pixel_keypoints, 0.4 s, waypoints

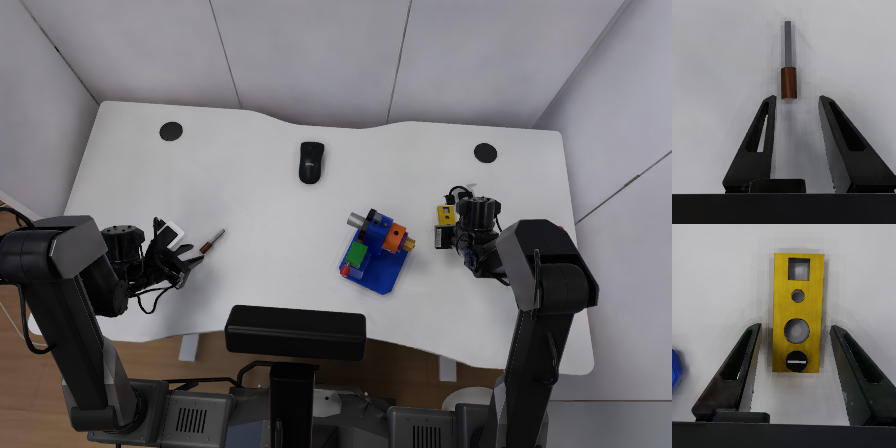R 261 10 999, -3 -22 97, 100 -4 2, 51. L -308 64 945, 45 -23 86, 76 61 -24, 30. Camera 947, 1 -38 -93

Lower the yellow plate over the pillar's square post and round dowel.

R629525507603506506621505506 L313570500366554501352534499
